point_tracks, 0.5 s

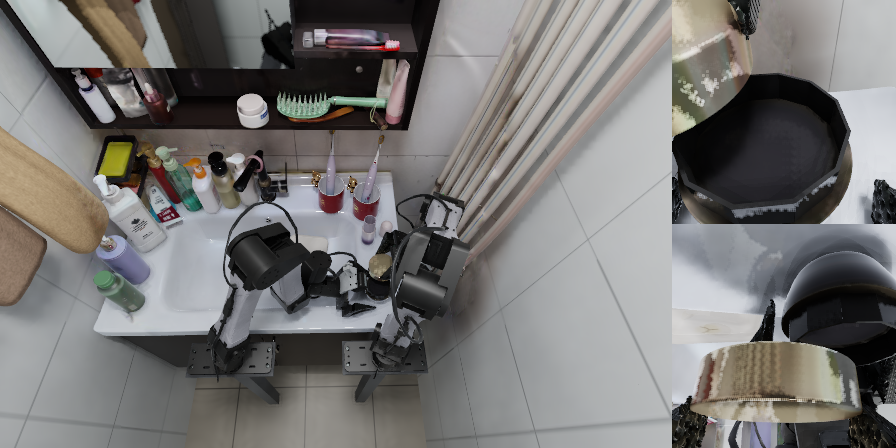R 122 106 915, -59 49 64, 8 83 -55, 71. L 93 183 954, 94 16 29, 1 86 -51, 93. Camera 917, 2 -54 -84
0: (416.7, 244.1, 0.838)
1: (380.1, 249.5, 0.940)
2: (385.5, 280.6, 0.890)
10: (328.4, 286.2, 0.919)
11: (371.4, 311.4, 0.925)
12: (369.0, 271.8, 0.983)

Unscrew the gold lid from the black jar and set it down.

0: (418.1, 237.8, 0.861)
1: (386.6, 243.1, 0.965)
2: (383.7, 259.0, 0.938)
10: (302.5, 281.3, 0.893)
11: (347.3, 307.2, 0.895)
12: (345.9, 267.5, 0.957)
